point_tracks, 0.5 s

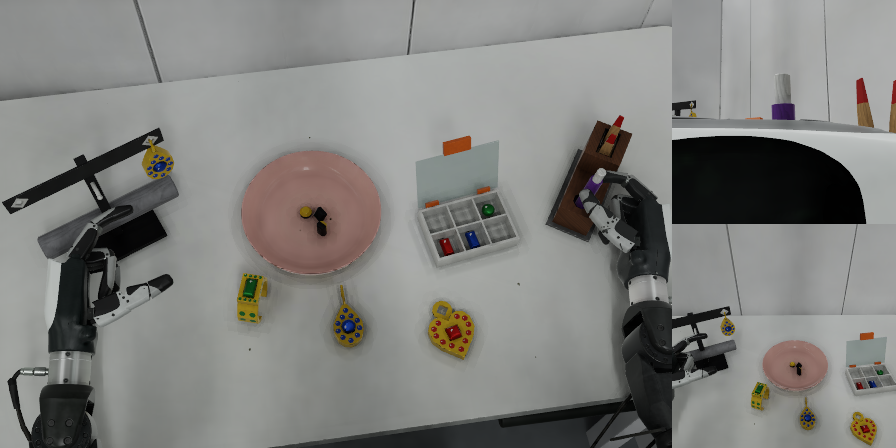R 349 -52 1145, -72 -66 -19, 56 -73 40, 16, tips -58 134 172, -52 172 165, -41 122 106, -58 127 97, -85 124 93. L -234 29 1015, 87 -48 12, -50 -85 20, 88, tips -4 97 189, -5 207 179, 5 124 115, 23 129 113, 45 130 116. Camera 1093, 0 -46 -89
0: (647.6, 243.8, 1.168)
1: (584.7, 195.3, 1.138)
2: (596.2, 176.9, 1.152)
3: (-0.058, 0.134, 0.172)
4: (-0.052, 0.172, 0.165)
5: (-0.041, 0.122, 0.106)
6: (-0.058, 0.127, 0.097)
7: (-0.085, 0.124, 0.093)
10: (53.9, 296.7, 1.000)
11: (123.8, 210.8, 1.026)
12: (163.9, 286.1, 1.005)
13: (-0.004, 0.097, 0.189)
14: (-0.005, 0.207, 0.179)
15: (0.005, 0.124, 0.115)
16: (0.023, 0.129, 0.113)
17: (0.045, 0.130, 0.116)

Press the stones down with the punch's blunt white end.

0: (647.7, 241.8, 1.166)
1: (587.2, 189.4, 1.138)
2: (593.7, 179.0, 1.146)
3: (-0.058, 0.135, 0.171)
10: (53.8, 296.5, 1.000)
11: (123.6, 210.0, 1.026)
12: (164.1, 286.6, 1.004)
